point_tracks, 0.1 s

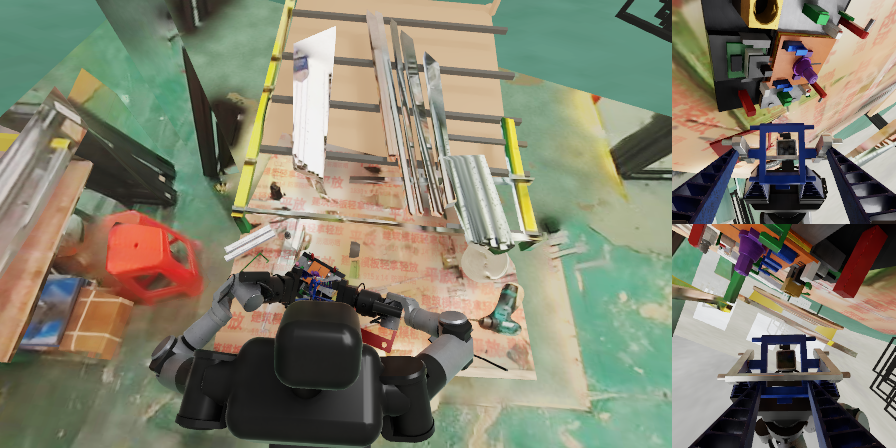R -72 242 1247, -93 -21 31, -21 98 5, 46. L -102 235 1261, 61 9 79, 20 -98 -5, 86. Camera 1379, 1 -42 -91
0: (347.0, 299.2, 1.211)
1: (318.1, 281.4, 1.246)
2: (314.5, 298.7, 1.249)
10: (284.8, 289.4, 1.167)
11: (311.3, 273.4, 1.258)
12: (305.6, 301.3, 1.263)

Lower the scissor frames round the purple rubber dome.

0: (347.3, 299.0, 1.212)
1: (318.8, 279.4, 1.247)
2: (314.3, 300.4, 1.250)
10: (284.6, 289.4, 1.167)
11: (310.8, 275.1, 1.259)
12: (305.8, 299.6, 1.263)
